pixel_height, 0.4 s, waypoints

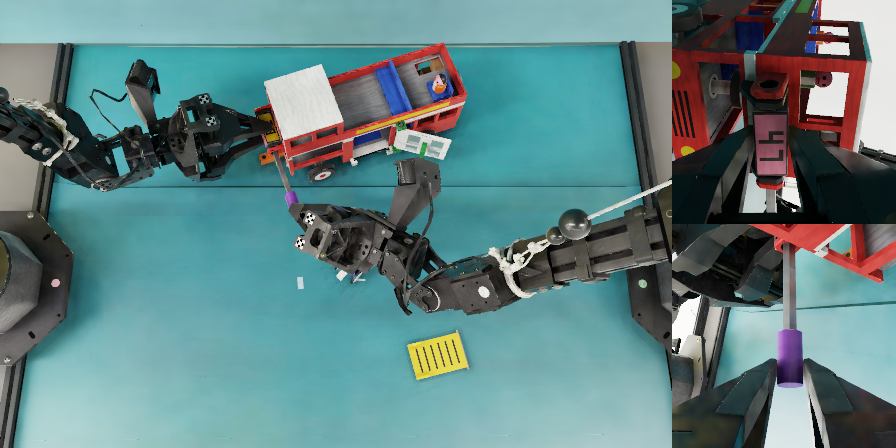R -49 709 234, -74 36 56, 55 81 21, 13. L -104 712 345, 92 17 34, 16 -98 6, 17. Camera 809, -1 96 29, 100 1 0

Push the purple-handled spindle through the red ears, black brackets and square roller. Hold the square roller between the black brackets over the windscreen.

R298198102500502501487 L262130098500500500483
